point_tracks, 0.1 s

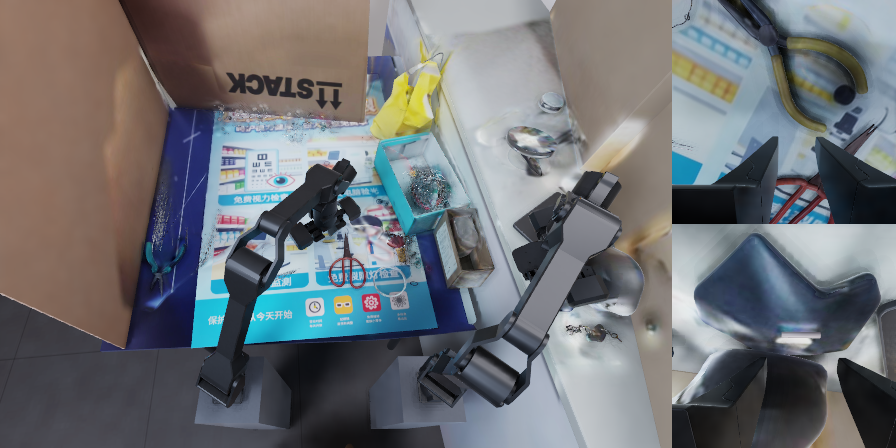R 449 79 718, 48 38 79, -13 -86 49, 44. L -28 32 984, -2 50 86, 83 -48 30, 23. Camera 918, 2 -50 -86
0: (567.1, 243.9, 0.623)
1: (573.0, 279.8, 0.702)
2: (558.5, 249.6, 0.734)
10: (325.4, 212.0, 0.880)
11: (332.3, 231.9, 0.990)
12: (318.8, 239.8, 0.977)

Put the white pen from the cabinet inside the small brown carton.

0: (567.2, 243.9, 0.623)
1: (573.1, 280.0, 0.702)
2: (558.6, 249.6, 0.734)
10: (313.7, 204.9, 0.890)
11: (321.8, 223.8, 1.002)
12: (309.0, 234.7, 0.985)
